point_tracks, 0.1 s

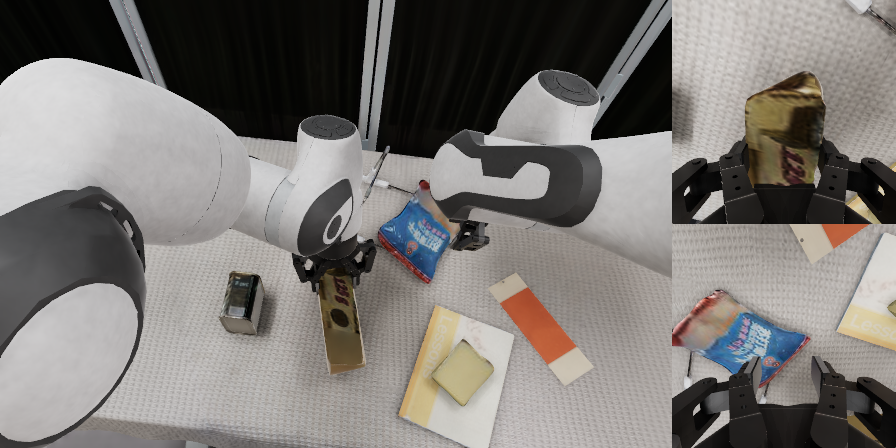R 207 10 802, -15 49 86, -8 86 -51, 45. L -1 102 828, 3 68 73, 98 -14 10, 54. Camera 831, 0 -53 -85
0: (488.3, 190.5, 0.699)
1: (457.3, 213.4, 0.819)
2: (459.1, 246.7, 0.786)
10: (333.4, 237.2, 0.740)
11: (356.1, 279.5, 0.831)
12: (314.5, 286.0, 0.824)

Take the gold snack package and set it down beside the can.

0: (486.7, 174.3, 0.742)
1: (455.2, 201.9, 0.859)
2: (462.8, 232.4, 0.824)
10: (329.7, 238.1, 0.748)
11: (347.2, 284.5, 0.833)
12: (313.3, 284.8, 0.833)
